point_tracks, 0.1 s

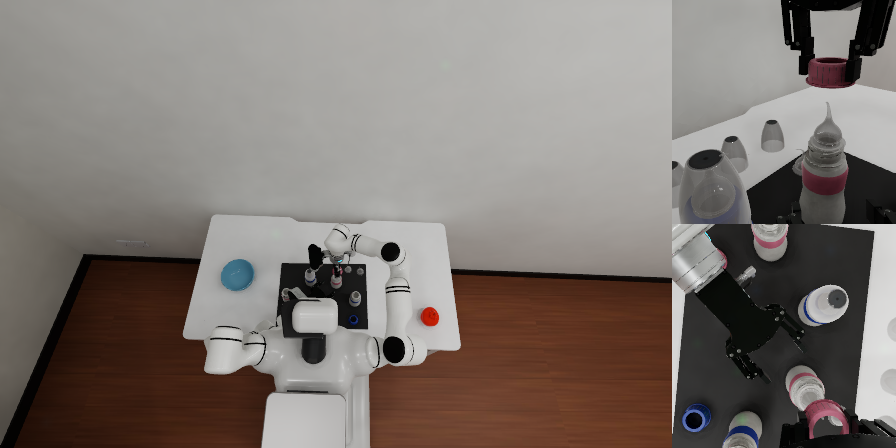R 1 192 1367, -1 47 88, -12 -88 47, 38. L -38 282 1450, 64 -38 67, 71 63 -32, 61. Camera 1480, 1 -47 -88
0: (336.6, 259.1, 1.261)
1: (337.1, 276.6, 1.353)
2: (335.3, 263.5, 1.380)
10: (308.5, 302.3, 1.370)
11: (333.8, 294.1, 1.437)
12: (321.0, 281.5, 1.463)

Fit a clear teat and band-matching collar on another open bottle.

0: (336.3, 260.2, 1.268)
1: (336.2, 273.2, 1.369)
2: (335.6, 268.7, 1.379)
10: (310.4, 301.1, 1.376)
11: (335.6, 293.1, 1.443)
12: (322.6, 280.4, 1.470)
